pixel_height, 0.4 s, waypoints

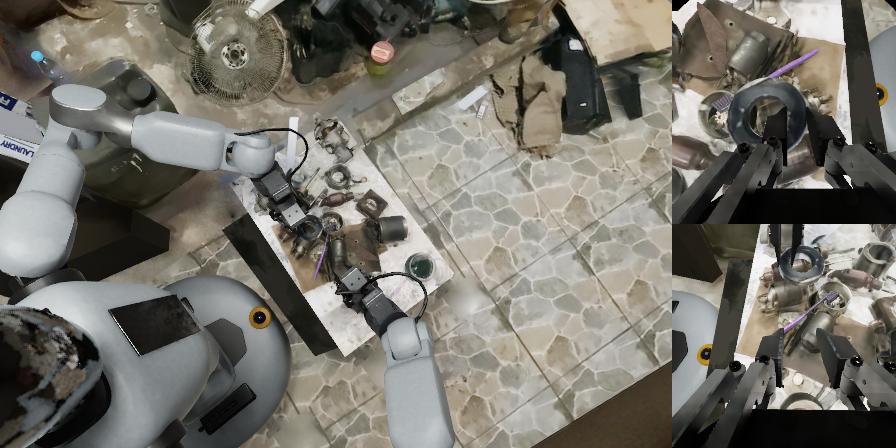R 29 1126 117, -44 71 56, 78 0 62, 31. L -75 1186 226, 32 83 -47, -82 -1 -57, 19. Camera 1288, 2 98 21, 100 -2 0

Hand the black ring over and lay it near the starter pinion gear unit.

R340271162500500500501 L310265115500494498484
